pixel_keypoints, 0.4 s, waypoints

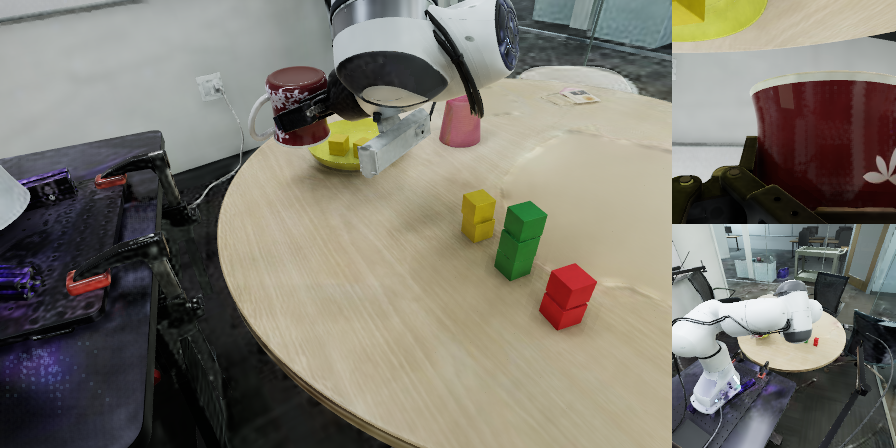R -59 -172 651, -65 2 76, -65 51 -56, 83. Camera 375, -9 -79 -61

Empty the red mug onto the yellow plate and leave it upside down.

R492361497450380473424408499
